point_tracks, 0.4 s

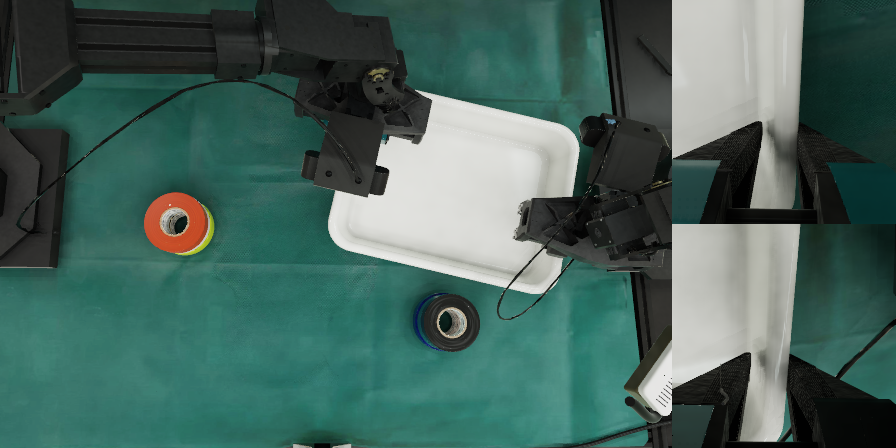R 277 26 631, -4 16 99, 97 24 0, 17. L 28 -121 649, -2 17 98, -97 -23 2, 16. Camera 676, 3 -16 -99
0: (610.1, 230.0, 0.513)
1: (540.8, 240.7, 0.631)
2: (568.9, 247.7, 0.631)
10: (365.3, 90.5, 0.530)
11: (344.4, 127.6, 0.649)
12: (371.1, 133.8, 0.648)

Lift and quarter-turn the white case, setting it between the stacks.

0: (639.0, 203.3, 0.467)
1: (564.3, 223.2, 0.585)
2: (581.0, 224.5, 0.586)
10: (349.9, 85.9, 0.459)
11: (340.6, 130.3, 0.578)
12: (357.8, 131.1, 0.577)
